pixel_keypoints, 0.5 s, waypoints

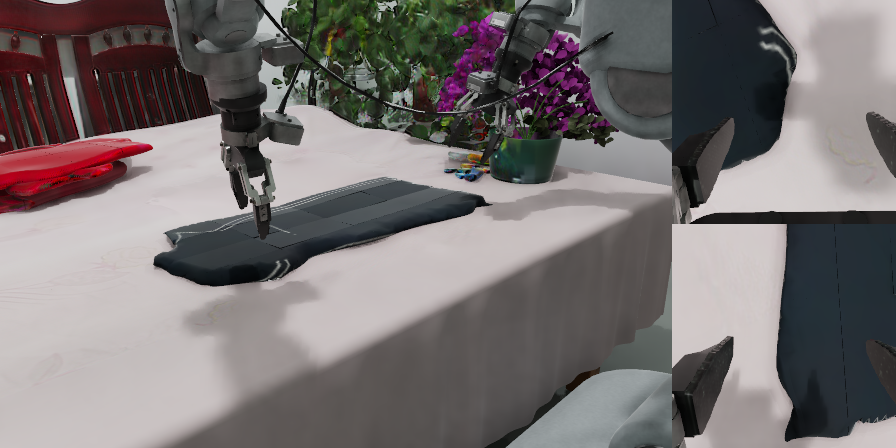R 243 -133 1126, -40 88 25, -60 -46 65, 80. L -116 -5 837, 1 84 54, 44 48 -76, 80. Camera 381, 0 -94 -33

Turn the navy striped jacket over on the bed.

R662248485653357477605322490 L422292491433450478407392498
